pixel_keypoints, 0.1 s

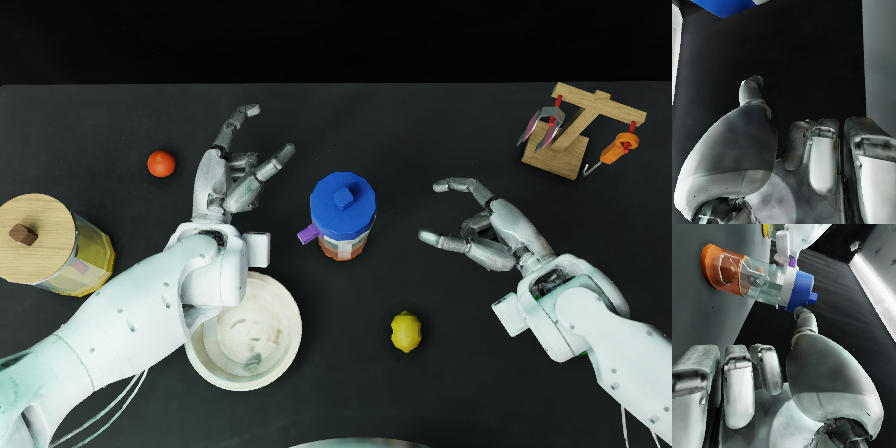R 134 -6 832, -94 -9 31, -30 65 -70, 82, tips -64 -45 200, -65 -144 200, -26 -72 102, -8 -80 92, 10 -87 83. L -82 -120 853, 82 -56 6, -44 -58 69, 99, tips -59 43 194, -62 159 193, -23 77 100, -6 82 91, 13 89 80. Camera 951, 0 -24 -97

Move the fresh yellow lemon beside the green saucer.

R685509500601463504587540500
